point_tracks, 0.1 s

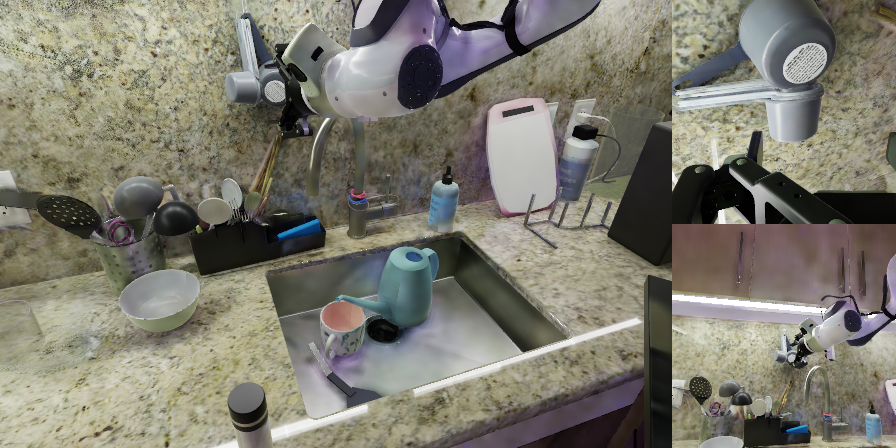R -115 -229 738, -62 -18 76, 3 97 25, 87. Camera 592, 0 -85 -53
0: (310.3, 90.1, 0.646)
1: (269.0, 62.6, 0.724)
2: (273.3, 125.8, 0.751)

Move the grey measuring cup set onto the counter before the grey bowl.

0: (305.3, 90.7, 0.657)
1: (264.5, 61.6, 0.732)
2: (268.6, 124.1, 0.761)
